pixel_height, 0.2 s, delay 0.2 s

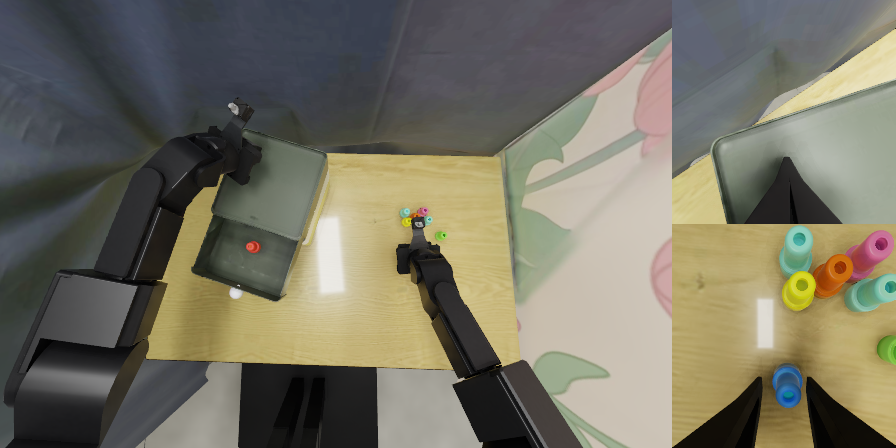R 188 718 30, -3 94 34, 100 0 9, 35. L -173 526 229, 35 81 47, 80 1 -60, 0. Base. Camera 752, -1 99 14, 100 1 0

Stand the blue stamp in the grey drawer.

R409248032500500500473 L256158205496499502500 B500500500
